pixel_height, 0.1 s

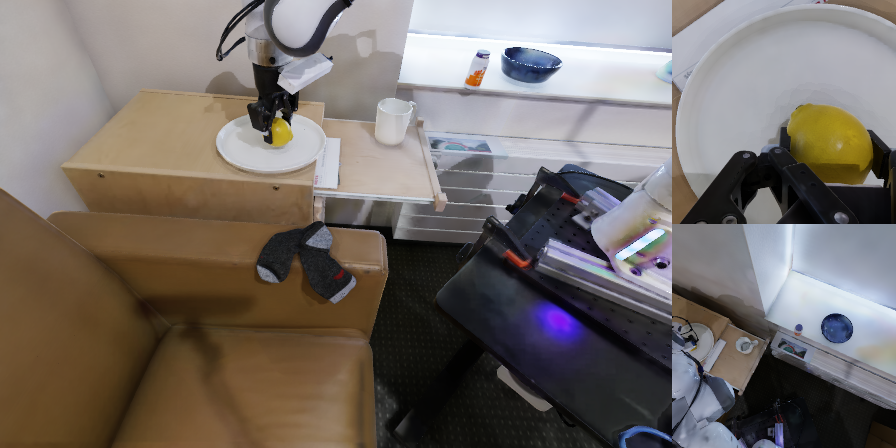R -114 413 682, 1 100 1, -55 1 -83, 63. Camera 417, 4 72 69, 100 -5 0

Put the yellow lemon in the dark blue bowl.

R292113056500501500459
